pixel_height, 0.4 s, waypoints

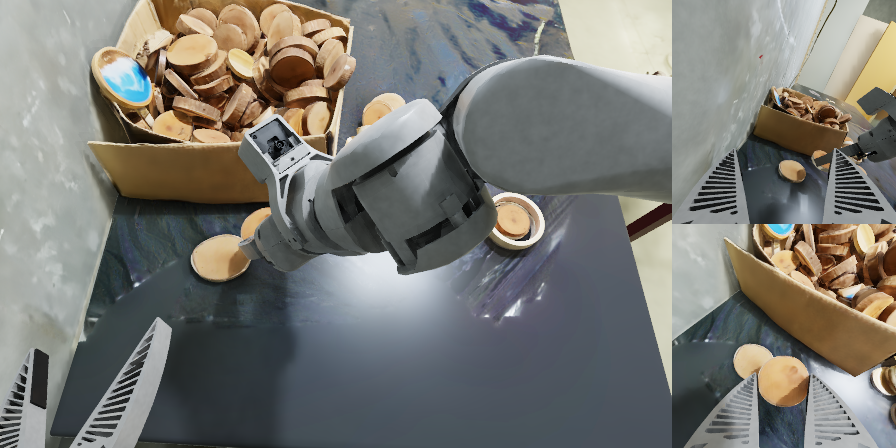R -56 507 230, -33 89 31, 73 4 68, 65. L -192 405 63, -4 34 94, 93 -32 16, 119. Camera 592, 6 90 43, 100 -6 0

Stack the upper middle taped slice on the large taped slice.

R231243067501494497494 L097347188500500500501
